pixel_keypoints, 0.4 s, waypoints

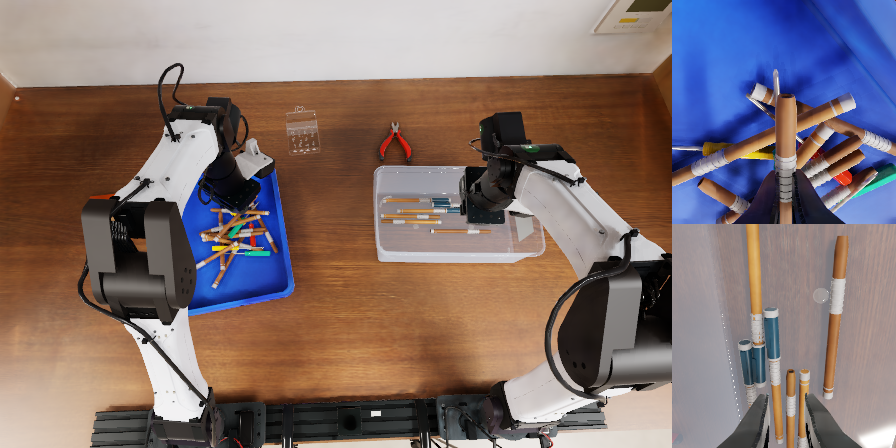R 257 -34 773, -2 18 98, -2 98 -18, 18. L -192 -32 805, 5 47 88, 83 47 -30, 7. Camera 794, 1 -37 -93

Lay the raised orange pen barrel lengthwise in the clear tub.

R659456417629450428630476437 L396416433421471446414463445
